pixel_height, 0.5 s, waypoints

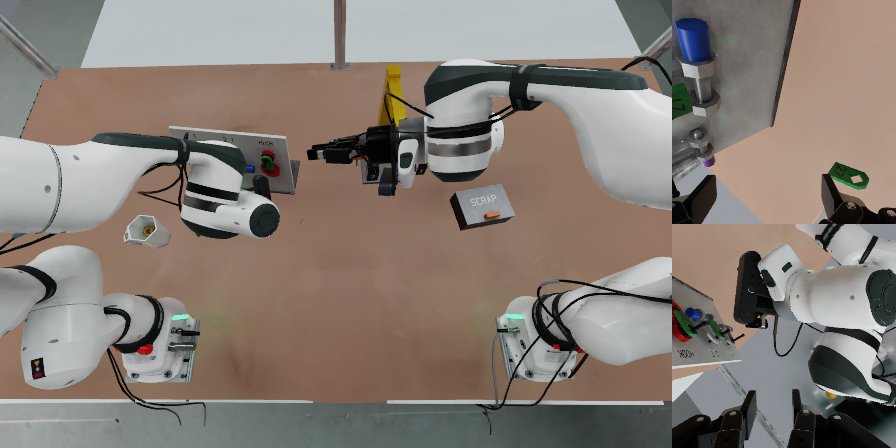R -50 557 376, -97 24 5, -20 -65 -74, 34. L -349 792 386, -58 67 47, 10 62 -78, 87. Camera 935, -1 93 36, 100 1 0

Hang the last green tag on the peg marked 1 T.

R315152378500500500501 L202214076440476483501
